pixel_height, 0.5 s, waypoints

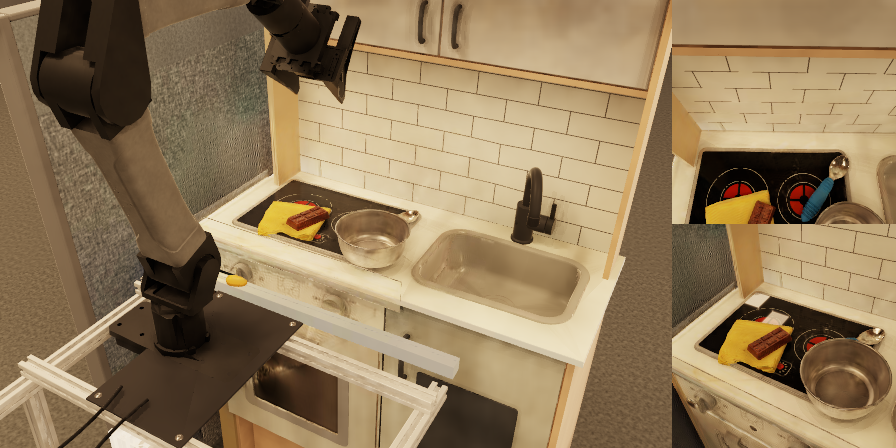R -28 344 949, 37 66 65, 87 0 -50, 74. Camera 668, 0 51 86, 100 0 0

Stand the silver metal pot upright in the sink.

R322124280487496499475
